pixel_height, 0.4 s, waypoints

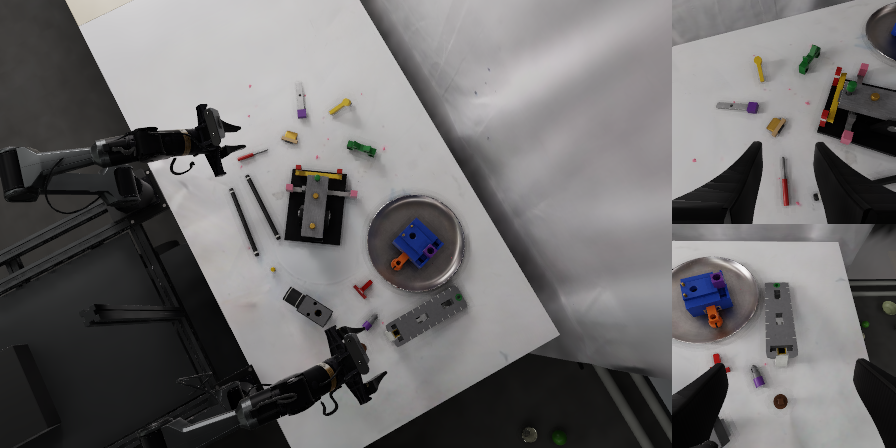R 73 1178 -86, 67 69 28, 45 -7 -89, 94. L -230 1207 400, 69 66 29, 27 13 -95, 38. Camera 1442, 0 99 16, 100 0 0

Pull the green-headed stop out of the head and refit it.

R414327146483498550499 L302171152480512528499
